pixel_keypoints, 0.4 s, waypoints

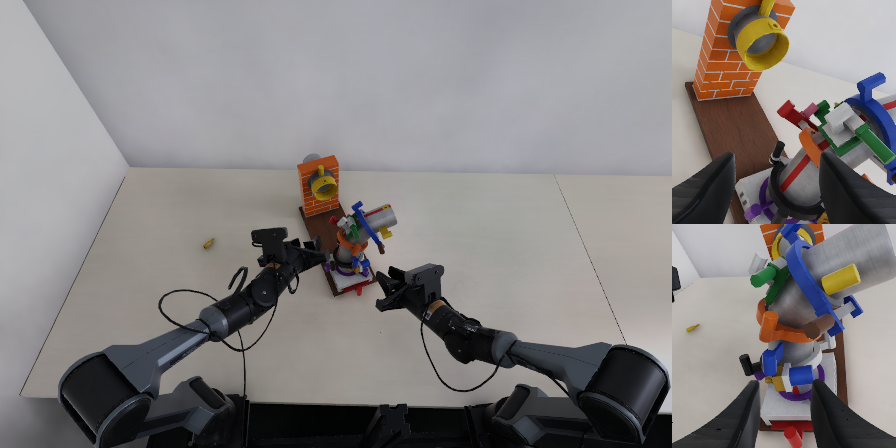R 113 113 840, -56 -45 70, 82 -22 52, 29. L -65 42 842, 35 -42 84, 90 -11 -43, 48. Camera 929, 0 -57 -82

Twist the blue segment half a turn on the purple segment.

R565612549523571547537564542 L441544524482508520457522528
